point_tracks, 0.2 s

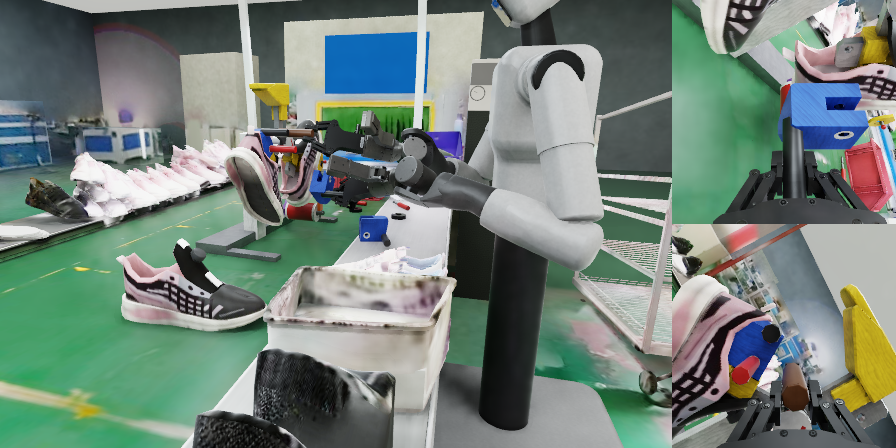R -68 -220 1076, -98 -18 -8, 16 -97 19, 21. L 0 -74 1130, -66 11 75, 20 -93 30, 17. Camera 328, 1 -97 -25
0: (356.4, 143.3, 1.086)
1: (306.8, 141.7, 1.072)
2: (309.8, 126.0, 1.080)
10: (369.6, 187.1, 1.040)
11: (337.6, 188.5, 1.135)
12: (334.7, 201.6, 1.124)

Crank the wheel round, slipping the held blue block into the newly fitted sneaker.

0: (356.4, 143.4, 1.085)
1: (307.6, 137.7, 1.074)
2: (309.0, 130.1, 1.078)
10: (355.5, 183.2, 1.038)
11: (324.0, 188.1, 1.131)
12: (322.4, 195.2, 1.124)
